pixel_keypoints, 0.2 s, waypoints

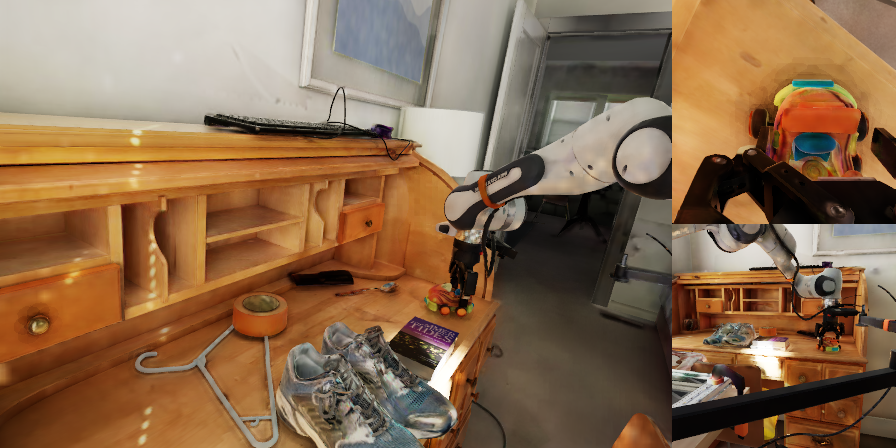R 323 200 1029, -9 96 25, -2 25 -97, 83. Camera 456, 10 -96 -26

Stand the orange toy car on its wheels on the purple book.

R627546505613595510624622503
